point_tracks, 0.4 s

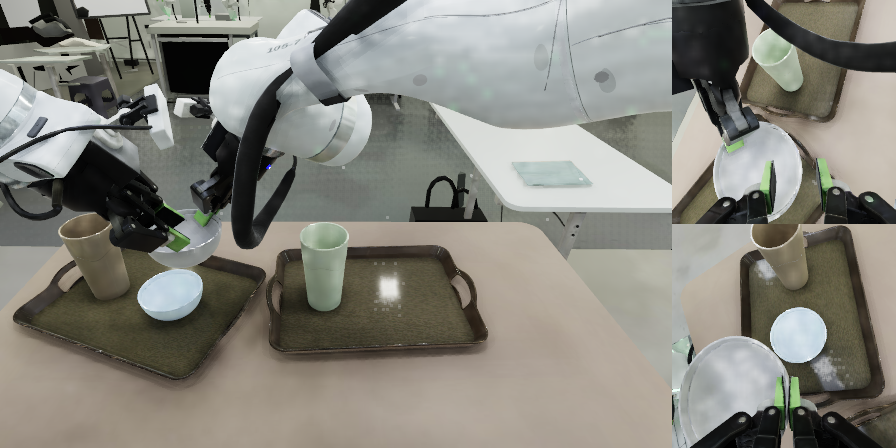R -208 -12 621, -59 64 48, 39 -29 87, 7. L -211 9 509, 41 47 78, 39 68 -62, 40. Camera 568, 2 -83 -55
0: (241.2, 162.1, 0.563)
1: (199.6, 218.8, 0.609)
2: (211.1, 214.2, 0.633)
10: (92.0, 179.8, 0.416)
11: (177.8, 247.6, 0.491)
12: (171.5, 215.6, 0.528)

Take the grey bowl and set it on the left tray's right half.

0: (238.3, 161.5, 0.563)
1: (198.6, 217.8, 0.612)
2: (207.3, 214.3, 0.630)
10: (94.9, 183.8, 0.420)
11: (179.5, 250.6, 0.495)
12: (173.1, 218.5, 0.532)
